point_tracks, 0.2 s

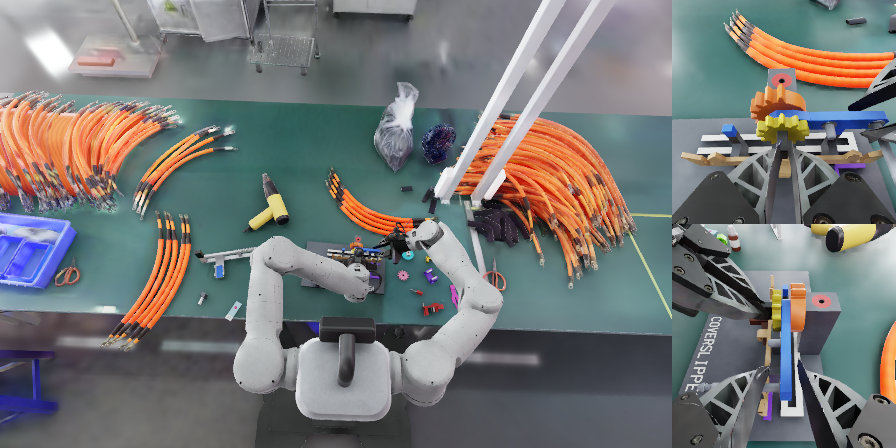R 159 108 1415, -73 27 63, 10 -87 49, 30. L 83 126 1409, 6 -28 96, 99 11 -3, 9. Camera 1395, 1 -48 -88
0: (400.9, 243.8, 1.339)
1: (375.5, 256.6, 1.403)
2: (376.0, 245.3, 1.427)
10: (356.7, 267.5, 1.294)
11: (360.4, 255.9, 1.409)
12: (353.2, 255.1, 1.410)

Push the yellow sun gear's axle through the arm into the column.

0: (405.4, 242.3, 1.325)
1: (379.4, 255.4, 1.388)
2: (379.9, 243.6, 1.413)
10: (356.9, 267.1, 1.294)
11: (359.6, 255.3, 1.409)
12: (354.6, 254.7, 1.410)
